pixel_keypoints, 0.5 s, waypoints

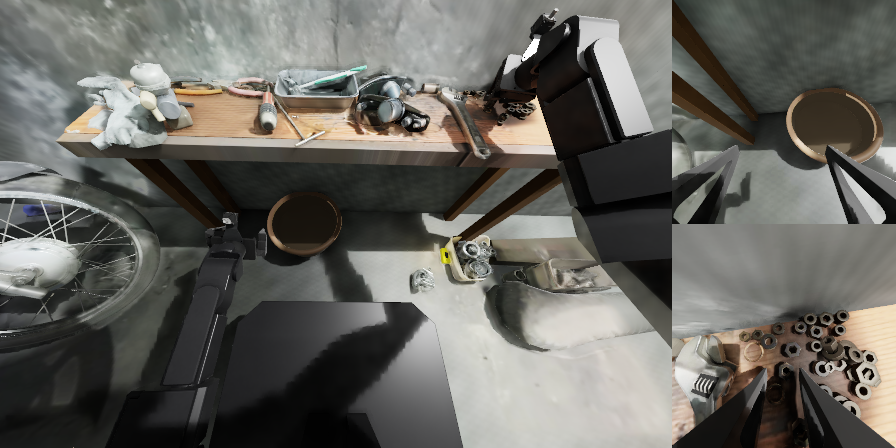R 405 -322 477, 7 -15 99, 98 17 -4, 36. L -271 21 558, -11 -49 86, 98 9 18, 99. Base. Camera 267, 3 -50 -87

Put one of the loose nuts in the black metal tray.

R701272539643316531668321529 L395549500429513499390508502
